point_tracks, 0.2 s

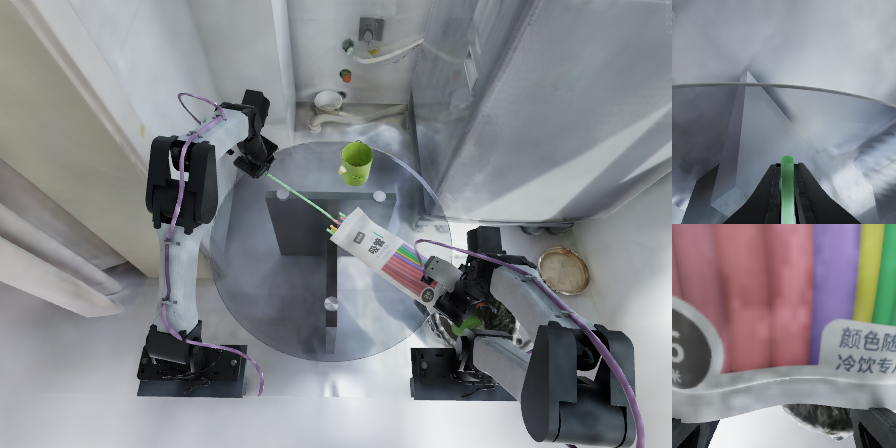R 258 172 861, -13 38 92, 62 -69 37, 71. L -194 -142 1013, 4 31 95, 59 -78 23, 6. Camera 859, 2 -45 -89
0: (473.7, 287.9, 0.751)
1: (439.2, 315.3, 0.844)
2: (459.4, 284.7, 0.878)
10: (252.4, 148.2, 0.899)
11: (266.6, 167.2, 1.016)
12: (260.4, 174.5, 1.010)

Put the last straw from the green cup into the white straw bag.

0: (473.7, 288.0, 0.751)
1: (439.2, 315.3, 0.844)
2: (459.3, 284.7, 0.877)
10: (252.5, 146.5, 0.894)
11: (267.3, 166.3, 1.010)
12: (262.4, 172.2, 1.005)
